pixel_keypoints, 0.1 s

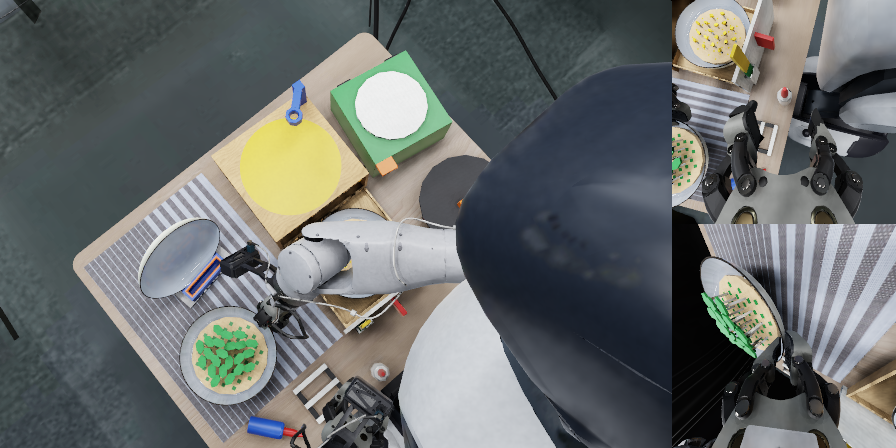R -134 185 1058, -43 54 73, 63 -40 67, 4. L 57 296 961, 40 -43 81, 82 56 -11, 65. Camera 1134, 0 -20 -98

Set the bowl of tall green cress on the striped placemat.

R452606510425651511432643507 L505838500555782500512736500
